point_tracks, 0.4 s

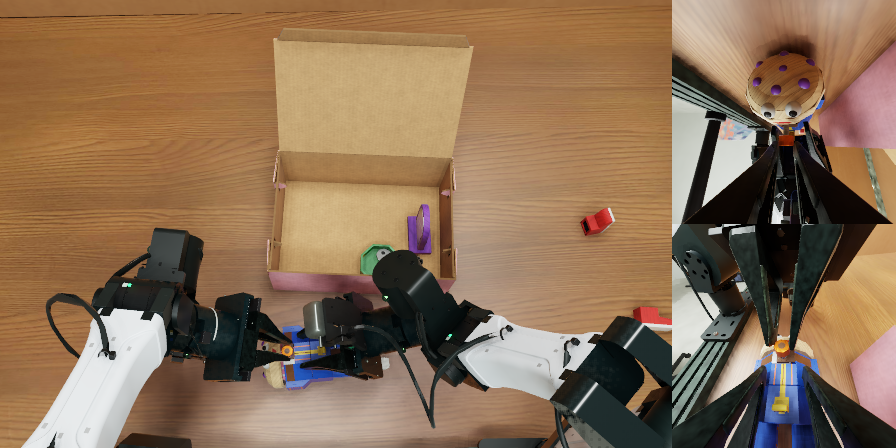R -37 165 815, -88 29 37, -12 -90 43, 35. L -70 161 790, 73 31 61, 10 -93 35, 14. Camera 902, 0 -35 -94
0: (391.4, 328.4, 0.771)
1: (310.2, 370.2, 0.803)
2: (306.1, 328.9, 0.827)
10: (200.7, 330.9, 0.717)
11: (283.3, 336.3, 0.796)
12: (279.9, 363.0, 0.784)

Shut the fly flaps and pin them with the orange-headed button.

0: (391.2, 328.7, 0.774)
1: (310.6, 368.4, 0.809)
2: (307.3, 330.8, 0.831)
10: (202.9, 332.5, 0.725)
11: (283.6, 343.2, 0.802)
12: (281.6, 358.7, 0.795)
